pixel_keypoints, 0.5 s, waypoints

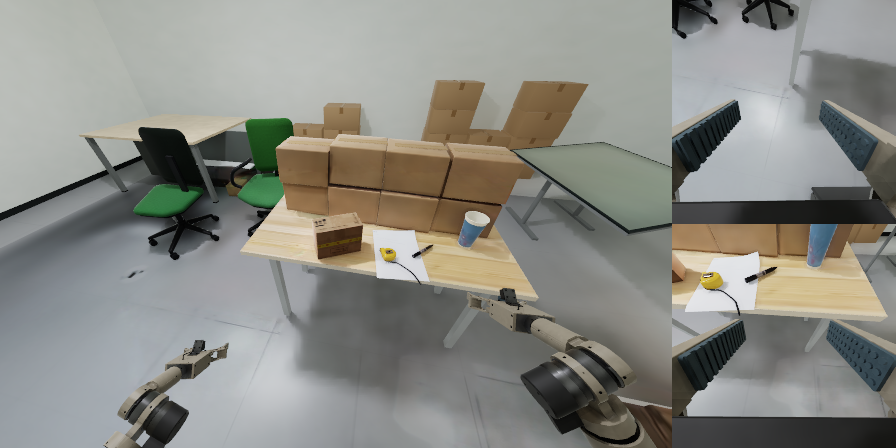R 431 214 628, 10 2 99, 99 8 -10, 76. L -430 436 769, 0 17 99, 100 -2 0, 76. Base. Camera 686, 0 -79 -61

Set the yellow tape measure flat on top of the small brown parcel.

R675632500629606500664611500 L359704500 B525505528
